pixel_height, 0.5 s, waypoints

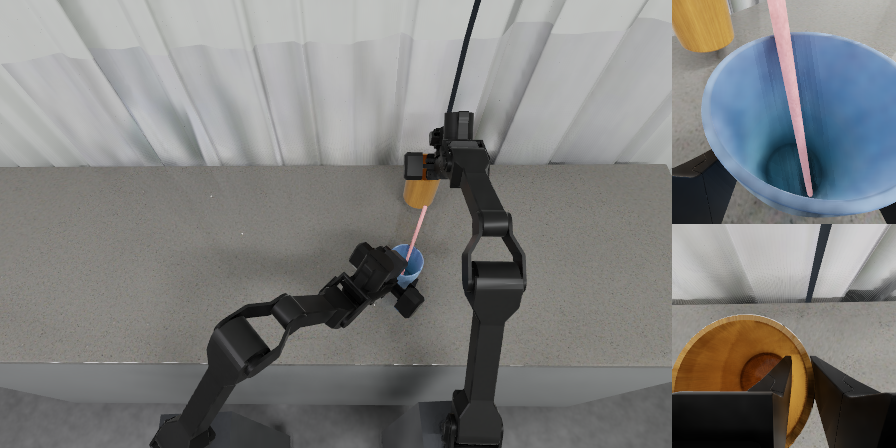R 231 844 614, 2 83 56, 100 0 -3, 10. L 132 925 385, 62 56 55, 66 -1 -75, 70. Camera 999, -2 88 48, 100 2 0

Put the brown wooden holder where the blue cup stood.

R439168155500500500490 L401272062500500500494
